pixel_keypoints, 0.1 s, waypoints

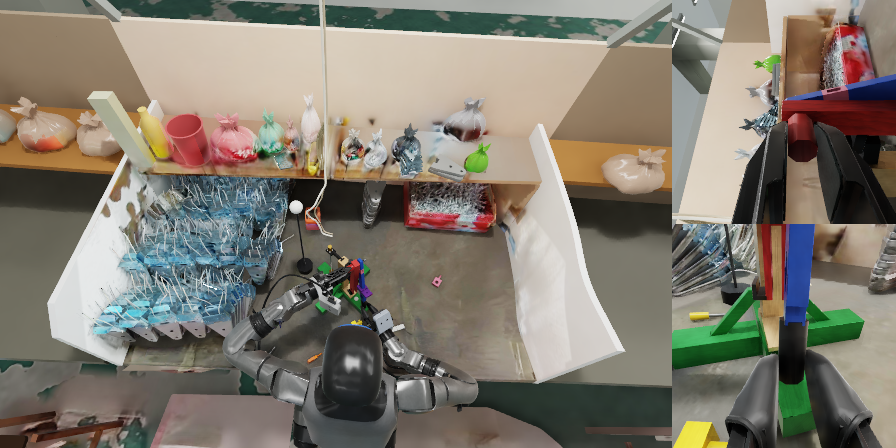R 90 258 1096, -51 -67 54, 86 -43 28, 15. L 32 129 956, 86 -43 27, 0 55 84, 16. Camera 1120, 1 -56 -83

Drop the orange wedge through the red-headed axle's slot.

R551667503526622505532616502 L473602499511572494512568507
